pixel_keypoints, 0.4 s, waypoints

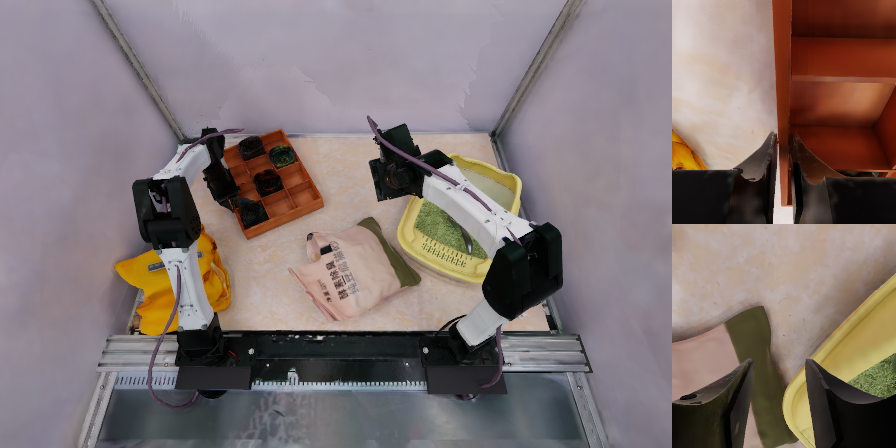R 139 -87 840, -9 -10 99, 97 -24 6, 42. L -325 -57 1002, -1 42 91, 89 -41 19, 7. Camera 874, -4 -50 -87

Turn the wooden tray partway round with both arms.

R514453562495444545513437548 L387446494402475492396478494
